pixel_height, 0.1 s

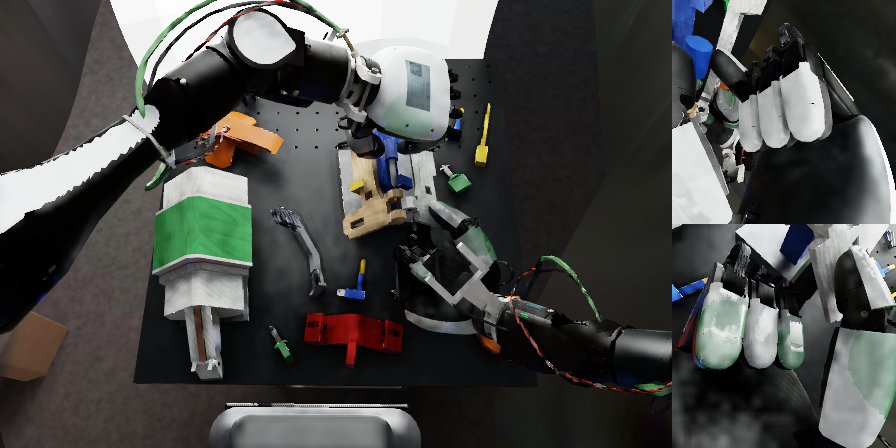R 98 615 277, 1 8 100, 64 -77 6, 9, tips 41 88 66, 43 57 73, 23 76 1, 39 72 -12, 53 71 -25. L 52 588 348, 2 93 -36, 100 1 9, 14, tips 34 -92 74, 36 -56 80, 15 -76 10, 30 -76 -4, 44 -76 -15. Camera 700, -2 92 39, 100 3 0

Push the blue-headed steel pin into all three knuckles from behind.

R425212085500500500491t500500500i500500500 L391149112500500500486t500500500i500500500
